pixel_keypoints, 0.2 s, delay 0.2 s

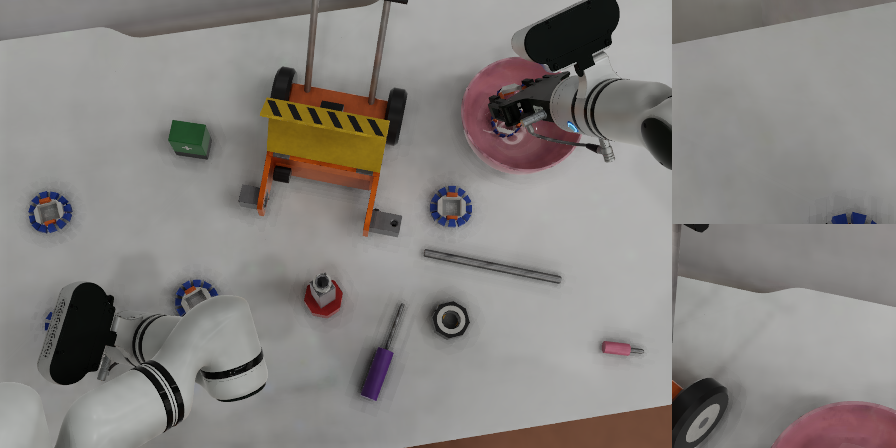R 212 -151 944, -23 -21 95, 88 -46 11, 39. L -319 123 958, -68 2 73, 24 -94 25, 52. Camera 975, 0 -25 -97

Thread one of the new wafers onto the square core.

R727326521669319521683309516 L284665500240634495231671505
